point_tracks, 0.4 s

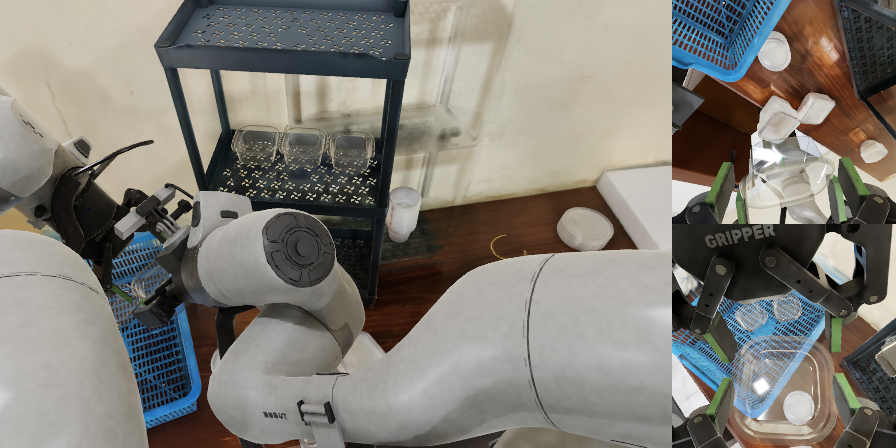R -238 82 675, -61 18 77, 51 -66 55, 88. L -267 71 685, 40 64 65, 49 -76 44, 91. Camera 925, 0 -65 -76
0: (202.3, 273.0, 0.583)
1: (141.8, 310.0, 0.645)
2: (194.6, 254.9, 0.705)
10: (90.4, 219.5, 0.607)
11: (176.3, 243.3, 0.709)
12: (126.0, 304.6, 0.661)

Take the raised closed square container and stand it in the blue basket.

0: (202.0, 273.1, 0.582)
1: (145.0, 306.7, 0.649)
2: (191.6, 258.1, 0.701)
10: (100.2, 219.9, 0.612)
11: (182.8, 246.0, 0.715)
12: (132.3, 305.9, 0.663)
